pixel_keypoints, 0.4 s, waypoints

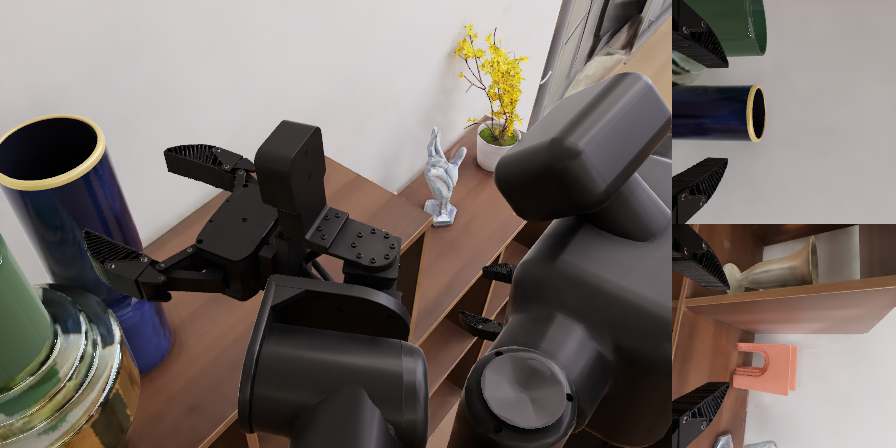R 235 123 1121, -83 -18 52, 51 -63 59, 105. L -193 -27 551, -91 -32 28, 42 -67 62, 105. Camera 1077, 0 -68 -73

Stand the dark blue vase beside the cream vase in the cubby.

R694626500616636501640567499 L311473555252359550157481558
